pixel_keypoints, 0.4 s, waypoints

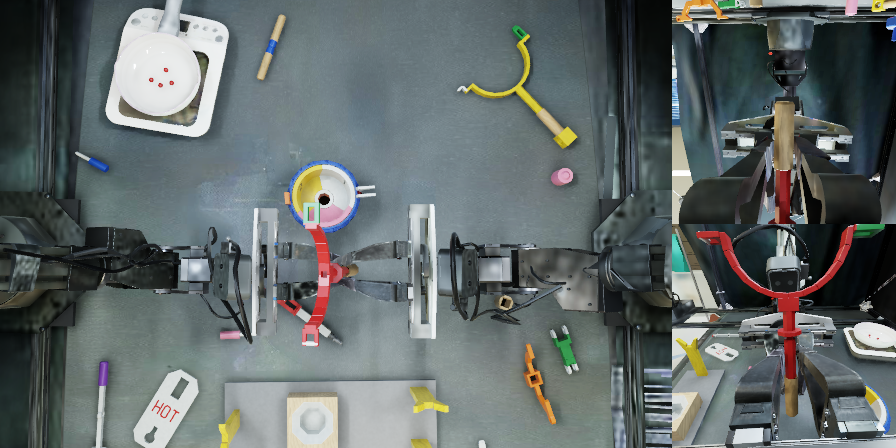R 3 55 659, -100 1 -1, -1 -100 4, 10. L 8 57 695, 100 2 0, 2 -100 6, 13. Camera 849, 0 -7 -100

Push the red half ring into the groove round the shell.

R606570498503584498502559497 L409567501507540502506599501
